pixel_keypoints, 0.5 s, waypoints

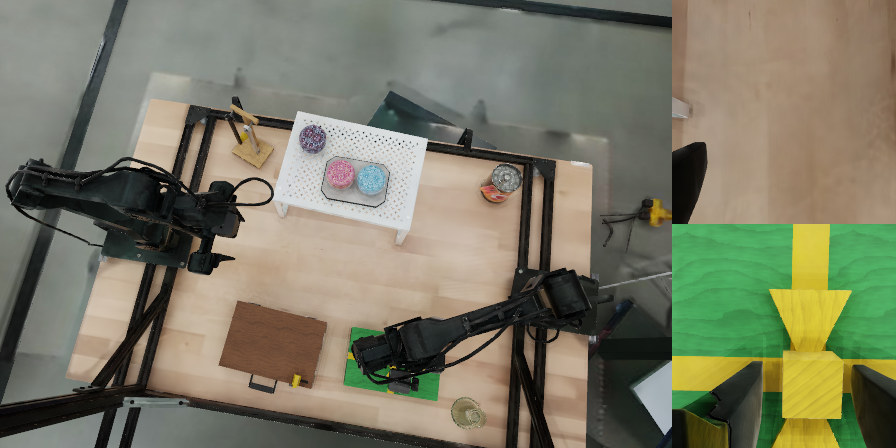R 132 308 1019, -4 49 87, -99 -16 5, 33. L -213 30 956, 46 32 83, -19 95 -27, 79. Camera 1147, 0 -27 -96

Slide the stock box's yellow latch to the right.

R574677460578702464550695465 L365538488404572499408552480
